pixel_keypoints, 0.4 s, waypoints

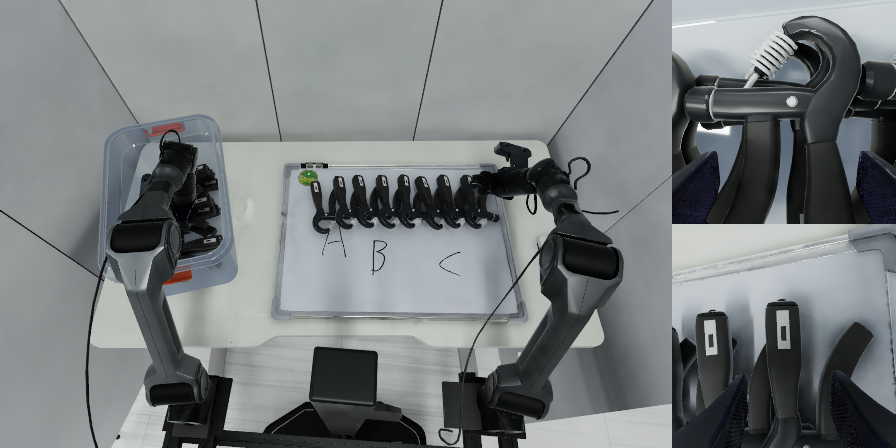R 364 -92 1026, -26 -1 97, 95 18 26, 46. L -379 -30 1030, -25 50 83, -14 -87 48, 76. Camera 961, -1 -47 -88

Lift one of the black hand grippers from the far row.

R663433567622436558643444559 L343429461347447465345494470
